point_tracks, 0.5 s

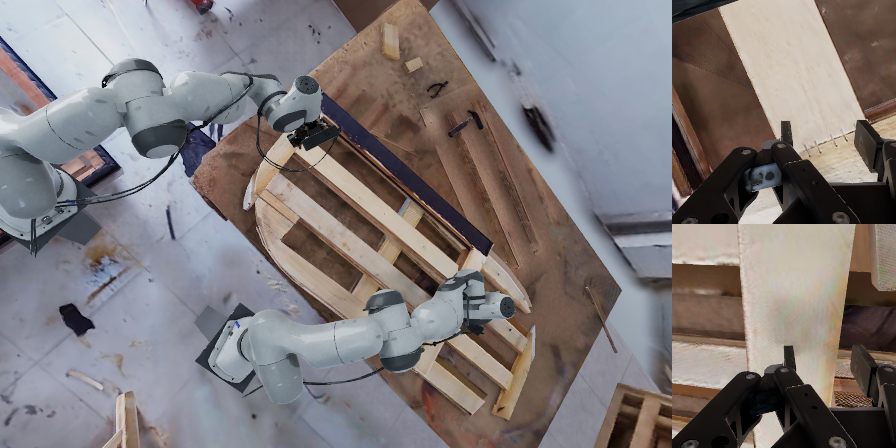R 488 309 1584, -21 11 97, -80 -59 -10, 45. L -111 -296 1414, -9 28 95, -85 47 -22, 50. Camera 1405, 43 -11 -90
0: (471.0, 301.7, 1.467)
1: (461.1, 303.9, 1.587)
2: (448.9, 294.8, 1.580)
10: (306.2, 125.8, 1.299)
11: (297.4, 147.1, 1.406)
12: (314.1, 139.0, 1.421)

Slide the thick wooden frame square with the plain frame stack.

0: (462.2, 291.1, 1.466)
1: (452.6, 294.7, 1.581)
2: (446.8, 290.7, 1.582)
10: (290.5, 118.9, 1.281)
11: (288.9, 136.3, 1.396)
12: (296.8, 135.2, 1.399)
